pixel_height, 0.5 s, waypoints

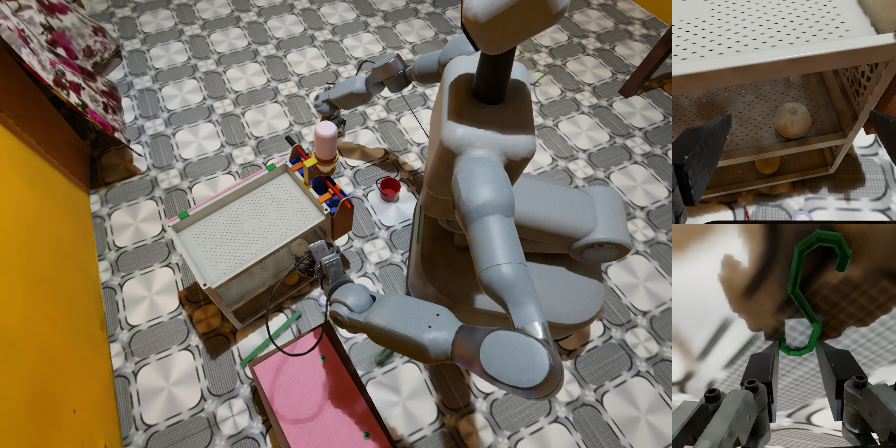R 24 1353 1325, 23 87 43, -89 0 46, 26. L -74 968 477, -37 56 74, 89 0 45, 87. Camera 1366, 0 87 50, 100 0 0

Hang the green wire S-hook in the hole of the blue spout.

R341124031500500500474 L310249398500500500501
